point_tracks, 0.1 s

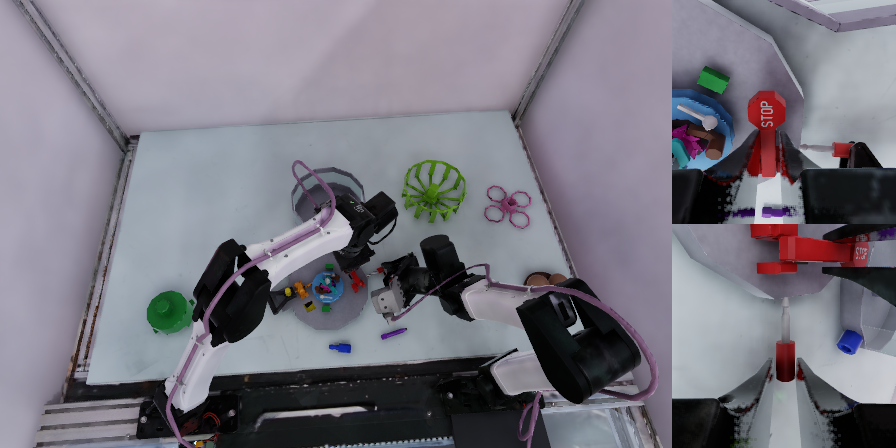R 116 107 958, -73 4 68, -34 -88 -32, 12. L 32 96 943, -11 25 96, 88 -42 21, 11. Camera 923, -1 -49 -87
0: (431.8, 271.8, 0.877)
1: (387.8, 275.7, 0.963)
2: (383.6, 264.0, 0.953)
10: (358.4, 256.8, 0.828)
11: (355.6, 263.1, 0.946)
12: (343.9, 269.1, 0.940)

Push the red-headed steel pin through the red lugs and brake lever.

0: (431.8, 271.8, 0.877)
1: (387.0, 273.5, 0.961)
2: (384.4, 266.2, 0.955)
10: (358.5, 257.4, 0.830)
11: (353.5, 264.7, 0.948)
12: (345.9, 268.5, 0.943)
